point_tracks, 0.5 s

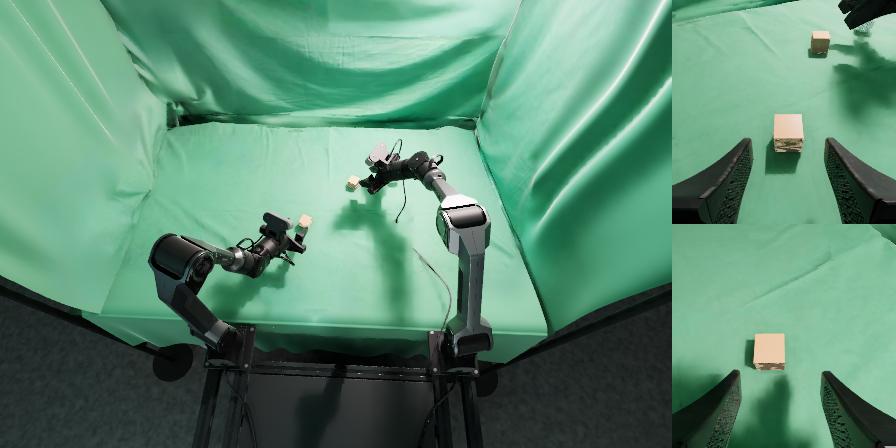R 102 -151 1146, -59 3 81, 53 -74 41, 57. L -119 8 1068, 44 -47 77, 87 41 -26, 56. Camera 989, -2 -49 -87
0: (395.6, 170.8, 1.050)
1: (362.2, 184.8, 1.131)
2: (374.1, 168.1, 1.162)
10: (272.3, 247.7, 0.976)
11: (306.8, 232.1, 1.059)
12: (285.0, 221.5, 1.078)

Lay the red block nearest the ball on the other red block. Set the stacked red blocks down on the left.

0: (395.2, 170.3, 1.048)
1: (361.6, 184.4, 1.127)
2: (373.0, 167.8, 1.159)
10: (273.0, 246.8, 0.977)
11: (307.5, 231.0, 1.058)
12: (285.9, 220.3, 1.078)
